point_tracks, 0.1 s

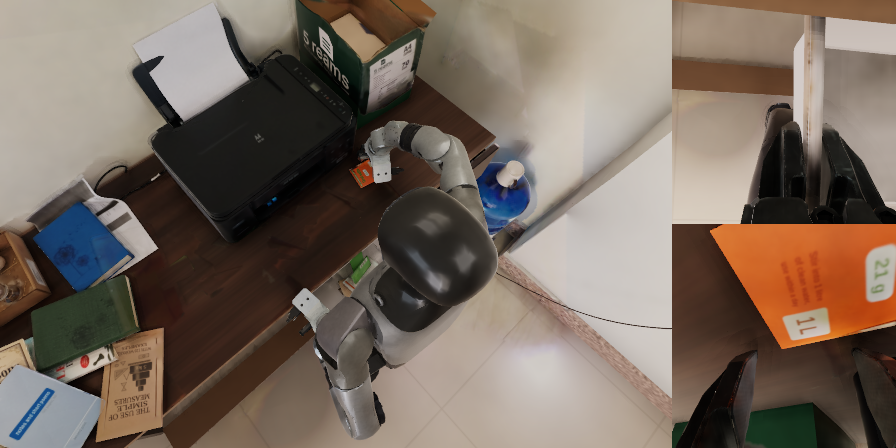R 99 -195 1062, -8 3 100, -98 18 -9, 55. L -51 232 951, -25 2 97, 72 -66 21, 7. Camera 896, 0 -42 -91
0: (378.8, 145.8, 0.942)
1: (383.3, 153.6, 1.065)
2: (357.7, 157.8, 1.059)
10: (327.0, 326.0, 0.835)
11: (319.9, 311.0, 0.954)
12: (312.3, 318.4, 0.949)

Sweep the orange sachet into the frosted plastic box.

0: (379.2, 148.2, 0.946)
1: (384.1, 155.9, 1.069)
2: (358.4, 160.3, 1.063)
10: (327.0, 326.1, 0.835)
11: (319.0, 312.0, 0.953)
12: (313.3, 317.5, 0.949)
